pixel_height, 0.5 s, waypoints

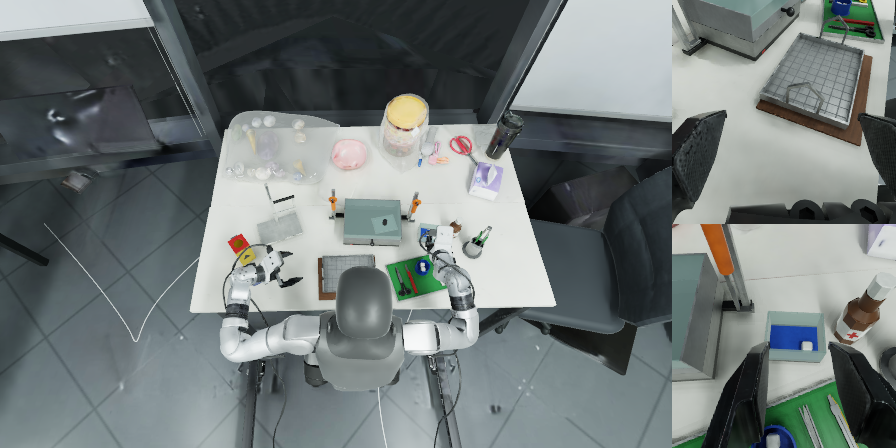R 314 1030 509, 10 51 85, 99 -2 -11, 37. L -138 1045 414, 83 42 38, 41 0 -91, 84. Camera 1160, -1 88 48, 100 1 0

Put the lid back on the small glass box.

R387222131488463501499 L295266115500500500501
